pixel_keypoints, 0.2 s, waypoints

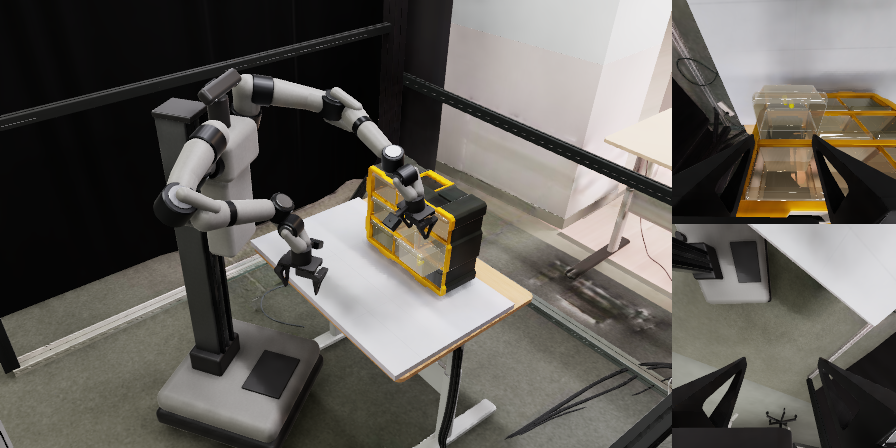R -96 174 1699, -3 84 54, 93 22 -30, 89. L 244 18 1822, 17 74 65, -58 -46 68, 69. Camera 1307, 0 -83 -56

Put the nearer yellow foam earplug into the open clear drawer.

R465540500448586500484601500 L578462500571497502593520499
